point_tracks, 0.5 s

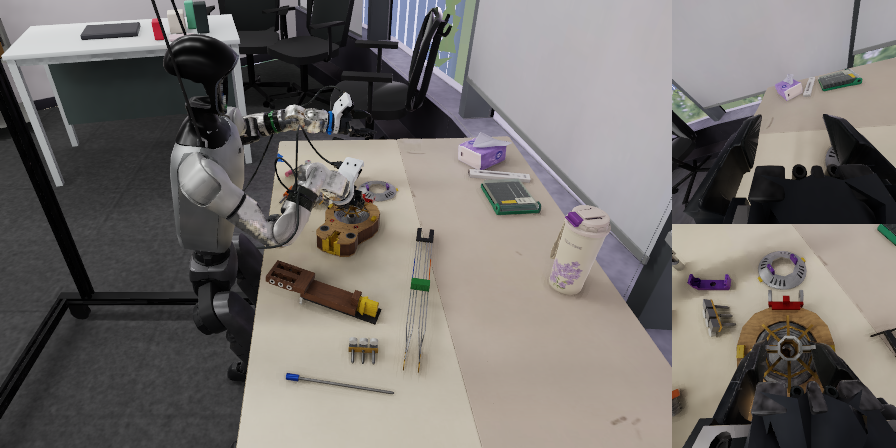R 43 -55 1247, 30 21 93, 90 26 -35, 48. L 96 -289 1398, 97 -2 26, 17 79 -59, 69. Camera 768, 0 -81 -59
0: (338.8, 189.9, 1.135)
1: (340.7, 199.3, 1.259)
2: (364.8, 205.9, 1.235)
10: (329.0, 122.0, 1.366)
11: (372.8, 134.2, 1.371)
12: (366.2, 113.5, 1.424)

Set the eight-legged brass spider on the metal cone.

0: (339.2, 193.0, 1.146)
1: (342.8, 205.1, 1.266)
2: (361.4, 210.2, 1.248)
10: (329.0, 122.0, 1.366)
11: (372.8, 134.1, 1.372)
12: (366.3, 113.6, 1.424)
